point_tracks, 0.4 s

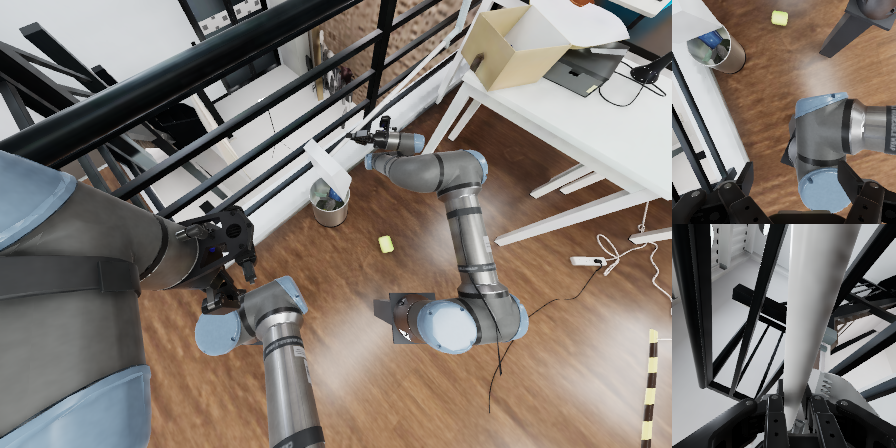R 58 -394 894, -99 -13 6, 7 -8 99, 21. L -197 92 392, 0 33 95, 39 87 -30, 87. Camera 1322, 0 -33 -94
0: (375.7, 139.1, 0.887)
1: (348.9, 134.7, 0.874)
2: (349.0, 137.9, 0.915)
10: (195.3, 261.7, 0.278)
11: (242.8, 297.5, 0.375)
12: (229.8, 246.0, 0.408)

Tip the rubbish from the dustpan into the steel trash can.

0: (377.0, 137.9, 0.885)
1: (350.1, 134.3, 0.883)
2: (350.2, 135.9, 0.903)
10: (195.3, 261.7, 0.278)
11: (242.9, 297.5, 0.376)
12: (229.9, 246.0, 0.408)
